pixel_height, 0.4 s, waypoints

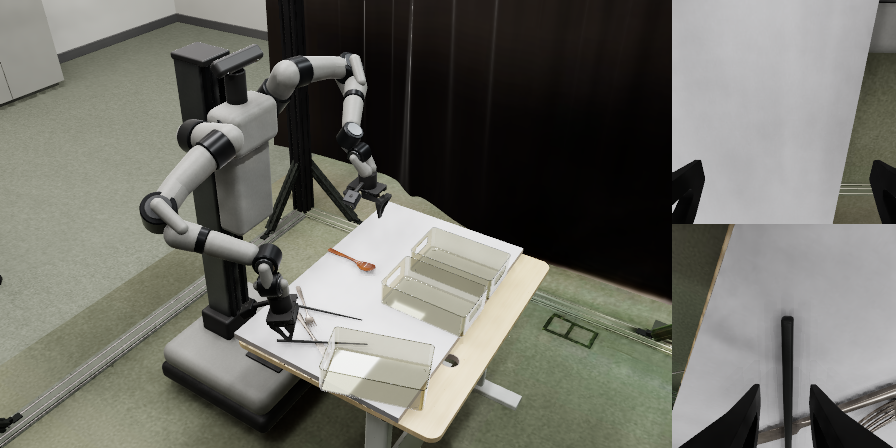R -121 1205 1256, 18 98 -2, 12 0 99, 27. L 95 1111 1698, 1 100 0, -84 1 55, 89. Camera 1239, 0 56 83, 100 0 0

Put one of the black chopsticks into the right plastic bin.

R290335031499499499499
